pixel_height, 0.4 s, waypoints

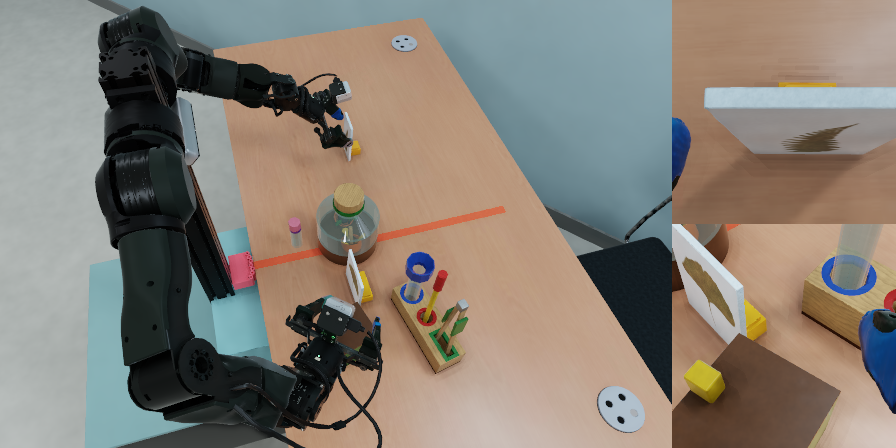R 28 750 338, 42 34 84, 89 0 -45, 80. L 22 841 873, 69 71 15, 22 -1 -98, 89. Camera 922, 0 82 57, 100 0 0

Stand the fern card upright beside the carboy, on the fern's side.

R352312172500500500501 L347133067500501500501
